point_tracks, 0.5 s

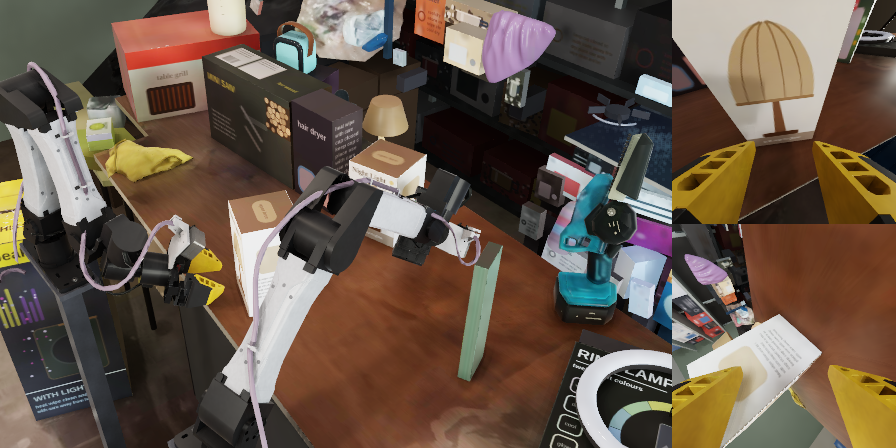R 158 2 1360, -3 -4 100, -34 94 3, 85. L -216 95 1250, 92 16 37, 20 61 -76, 57. Camera 884, 0 -81 -59
0: (425.9, 227.5, 1.241)
1: (425.6, 199.7, 1.359)
2: (407.3, 250.1, 1.362)
10: (148.3, 268.0, 1.206)
11: (217.5, 291.5, 1.221)
12: (214.6, 262.8, 1.280)

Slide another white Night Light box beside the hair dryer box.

0: (424.3, 224.3, 1.258)
1: (428.7, 198.8, 1.376)
2: (403.0, 245.7, 1.379)
10: (153.1, 278.8, 1.212)
11: (223.5, 296.4, 1.234)
12: (216.5, 269.7, 1.292)
